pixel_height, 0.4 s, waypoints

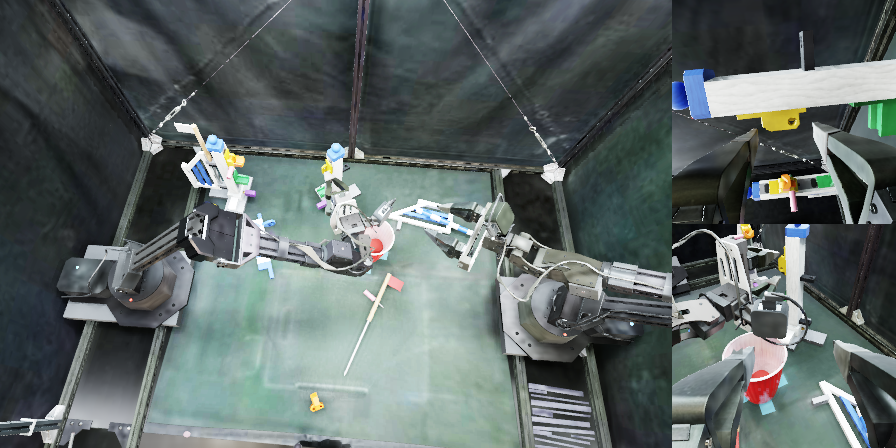R 222 756 358, -83 21 51, 52 0 85, 60. L -8 805 482, -32 2 95, -1 100 -2, 42. Camera 984, 1 91 42, 100 -1 0

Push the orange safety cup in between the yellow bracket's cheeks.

R438219237499500499501 L338182311500511497518
